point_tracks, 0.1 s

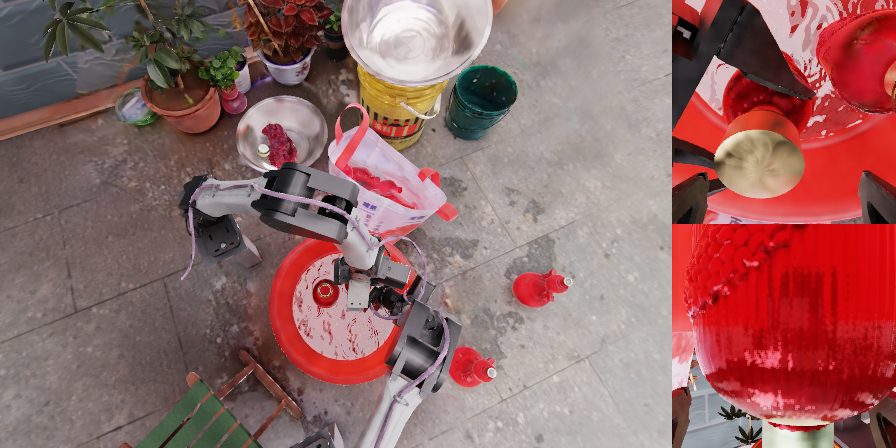R 73 159 974, -72 -44 55, -63 74 -23, 89. L 57 143 915, -4 30 95, -100 -3 -3, 77. Camera 1167, 0 -32 -95
0: (394.1, 301.4, 0.909)
1: (372.2, 263.9, 0.987)
2: (349.4, 293.1, 0.962)
10: (361.4, 268.4, 0.801)
11: (339.0, 275.6, 0.914)
12: (374.2, 276.5, 0.917)

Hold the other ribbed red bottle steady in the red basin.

0: (391.6, 304.3, 0.931)
1: (370.0, 268.0, 1.011)
2: (347.8, 296.4, 0.983)
10: (364.5, 270.9, 0.808)
11: (343.2, 278.3, 0.922)
12: (378.5, 278.8, 0.922)
